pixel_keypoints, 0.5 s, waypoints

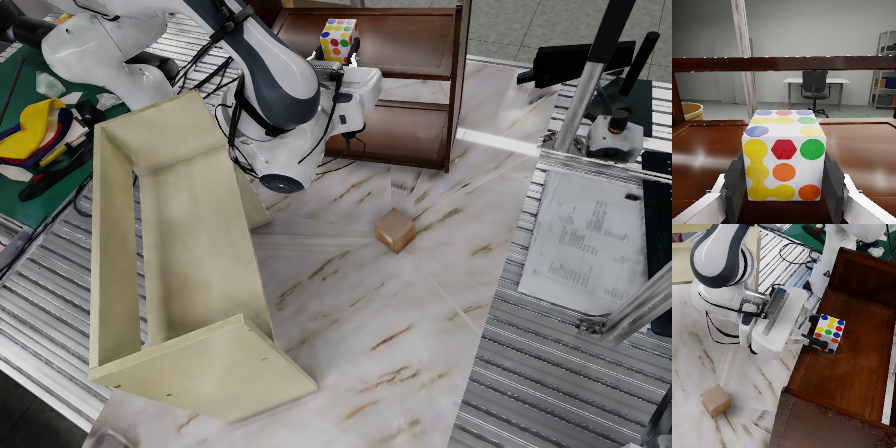R 9 -337 774, 29 -85 44, 94 17 -29, 55. Camera 771, -18 -52 -84

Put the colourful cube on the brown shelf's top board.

R486301502494232496516233508
